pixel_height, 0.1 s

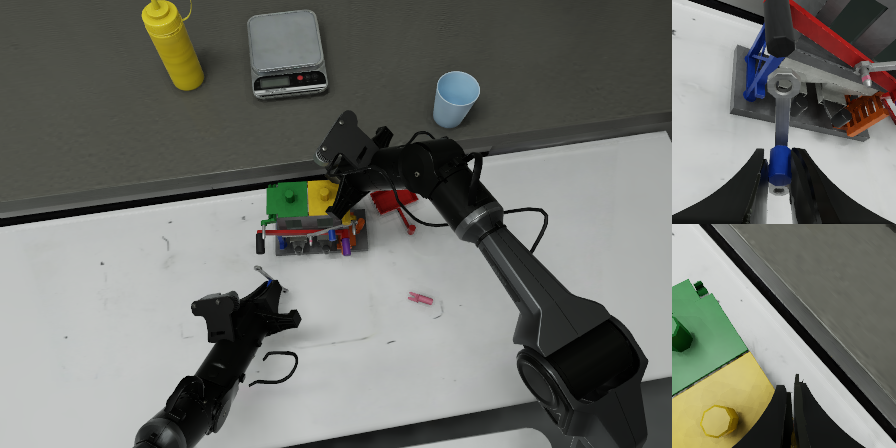R -2 619 343, -54 76 36, 50 -5 86, 0. L -108 706 176, 29 50 81, 89 -45 -4, 10. Camera 794, 0 92 38, 100 0 0

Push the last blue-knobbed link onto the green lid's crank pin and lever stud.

R333188161490498500500 L276277114512489473490
